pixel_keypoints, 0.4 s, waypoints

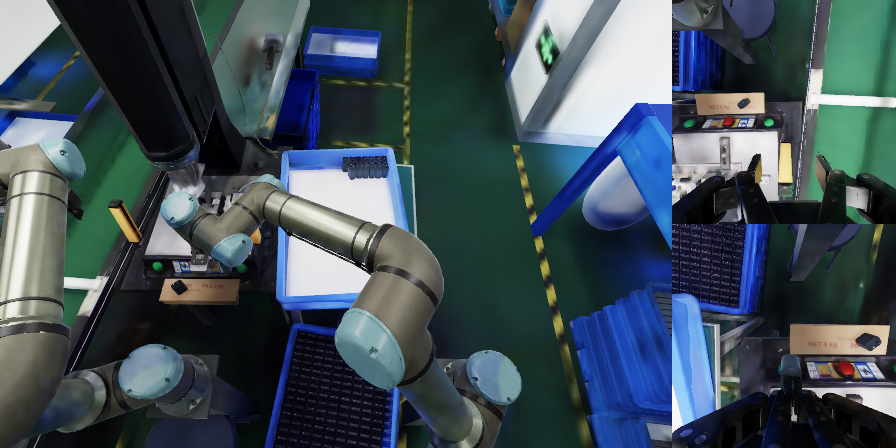R -324 100 1017, -1 43 90, -100 -1 0, 4. L -669 -26 880, 0 47 88, -100 -1 0, 59. Camera 1070, 1 -54 -84

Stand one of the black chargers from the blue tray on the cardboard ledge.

R334553574352573566348573566 L196444501216484500250485501
